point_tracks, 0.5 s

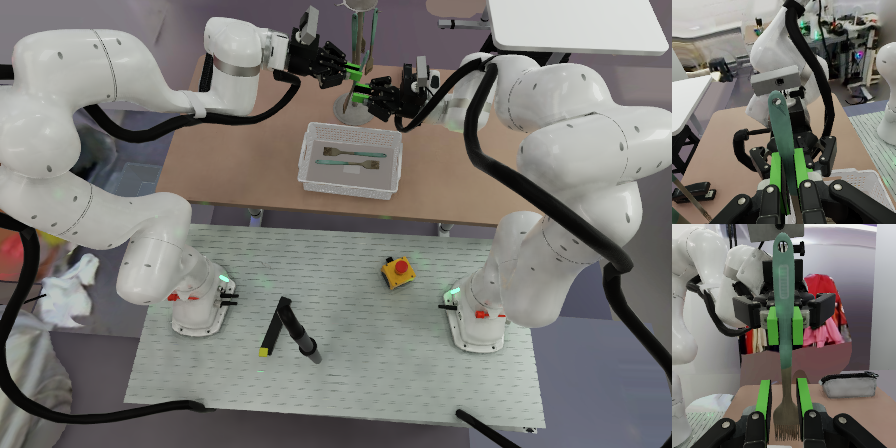R 56 -338 931, -98 -14 -16, 7 -91 40, 26. L 48 -366 875, 96 17 21, -7 92 -39, 13. Camera 980, 0 -40 -91
0: (401.7, 101.9, 0.950)
1: (357.2, 99.9, 0.922)
2: (358.0, 86.1, 0.940)
10: (307.5, 60.0, 0.850)
11: (355.6, 78.1, 0.869)
12: (356.3, 67.9, 0.881)

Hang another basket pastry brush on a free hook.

0: (416.2, 97.1, 0.920)
1: (369.8, 111.7, 0.947)
2: (370.5, 97.9, 0.966)
10: (282.4, 48.7, 0.837)
11: (331.7, 64.7, 0.867)
12: (331.7, 58.5, 0.875)
